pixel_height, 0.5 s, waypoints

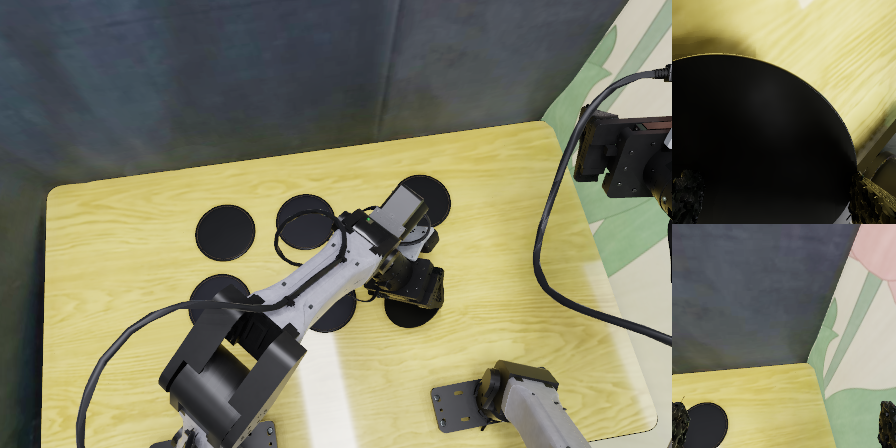R 296 385 250, 7 48 87, 99 -12 -2, 93. L 141 763 141, 54 80 -25, 75 -60 -29, 72. Camera 824, 0 94 34, 100 0 0

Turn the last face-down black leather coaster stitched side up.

R637116438500500500501 L404294070478504449492
